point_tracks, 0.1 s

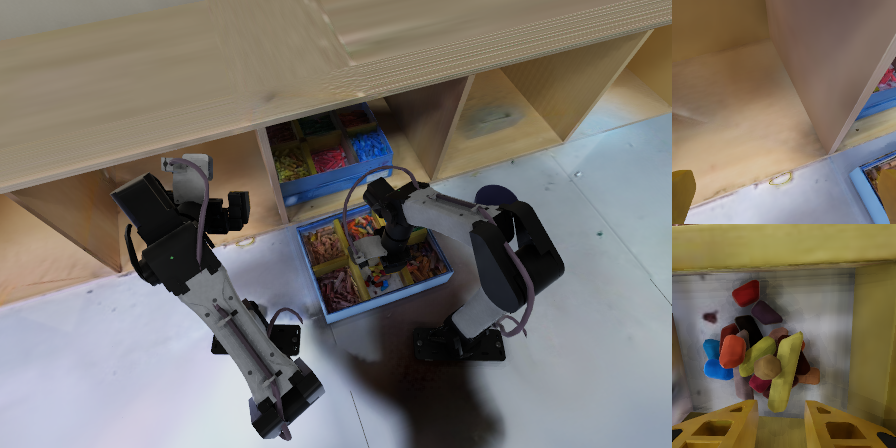R 120 95 887, -10 60 80, -30 -78 55, 22. L -231 -51 670, 1 -46 89, 100 1 0, 94. Camera 872, -2 -50 -87
0: (396.4, 234.7, 0.792)
1: (388.5, 270.2, 0.876)
2: (381.9, 255.7, 0.899)
10: (186.7, 226.2, 0.563)
11: (241.7, 196.7, 0.670)
12: (180.0, 195.9, 0.670)

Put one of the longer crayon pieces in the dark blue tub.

0: (397.0, 237.4, 0.802)
1: (387.3, 273.5, 0.883)
2: (380.8, 259.1, 0.907)
10: (186.7, 226.2, 0.563)
11: (241.7, 196.7, 0.670)
12: (180.0, 195.8, 0.670)
